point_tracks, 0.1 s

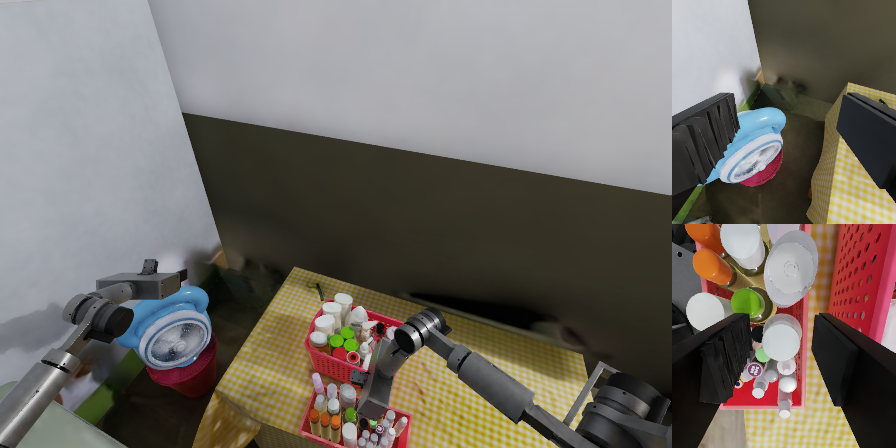R 69 420 775, -20 72 67, 32 -60 74, 44. L -449 136 856, 0 -4 100, 100 0 0, 72. Base. Camera 972, 0 -78 -63
0: (378.9, 377.7, 0.695)
1: (361.0, 410.9, 0.751)
2: (367.6, 384.7, 0.798)
10: (140.6, 285.5, 0.736)
11: (185.3, 274.9, 0.856)
12: (151.0, 274.8, 0.857)
base: (0.000, 0.000, 0.000)

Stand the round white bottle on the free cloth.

0: (379.8, 379.2, 0.705)
1: (362.4, 410.8, 0.763)
2: (368.6, 386.7, 0.807)
10: (140.6, 285.5, 0.736)
11: (185.2, 274.9, 0.856)
12: (151.2, 274.8, 0.857)
